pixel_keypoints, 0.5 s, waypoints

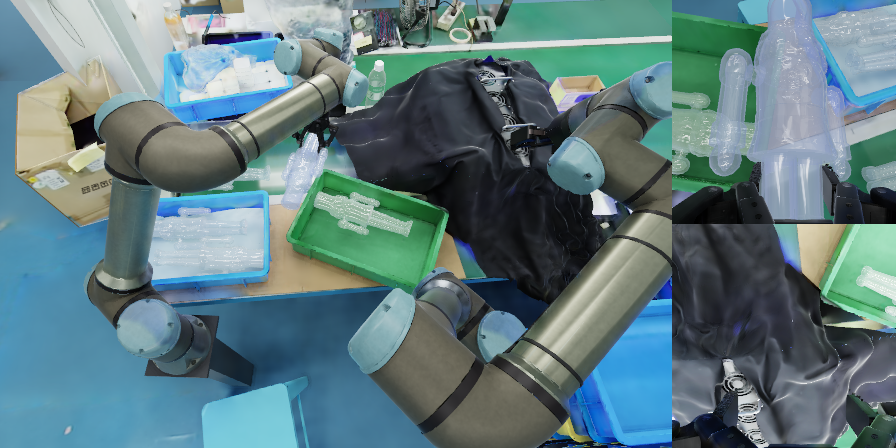R 432 -169 791, -3 4 100, -100 -5 -3, 88. L -78 -214 1061, -20 80 57, -96 -26 3, 49. Camera 1011, 2 -48 -88

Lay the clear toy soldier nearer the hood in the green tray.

L482371432487434431495428445
